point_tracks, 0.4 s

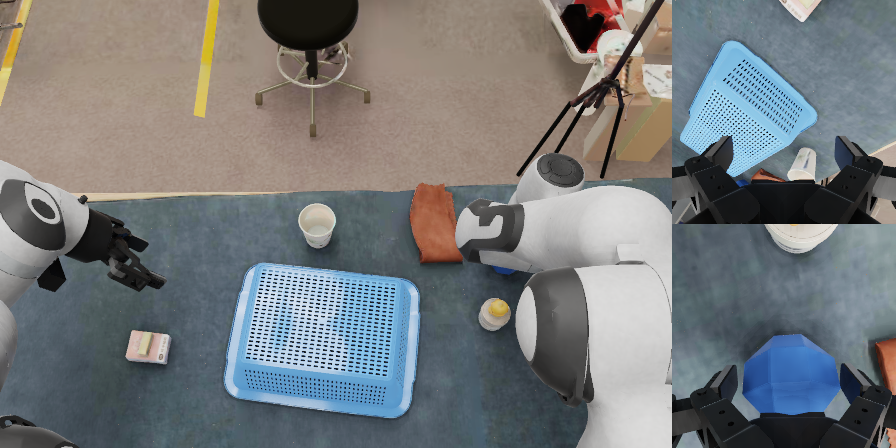R 336 63 1191, 1 44 90, -97 -20 11, 85. L -297 64 973, 51 38 77, -50 -60 62, 85. Camera 1137, -1 -44 -90
0: (523.4, 229.7, 1.083)
1: (534.2, 261.6, 1.185)
2: (480.5, 250.4, 1.197)
10: (89.0, 236.7, 0.880)
11: (140.9, 243.6, 1.006)
12: (161.3, 285.4, 0.940)

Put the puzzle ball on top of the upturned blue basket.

0: (522.1, 230.7, 1.088)
1: (522.7, 260.2, 1.192)
2: (489.6, 253.3, 1.200)
10: (88.9, 236.8, 0.880)
11: (140.9, 243.7, 1.006)
12: (161.2, 285.5, 0.940)
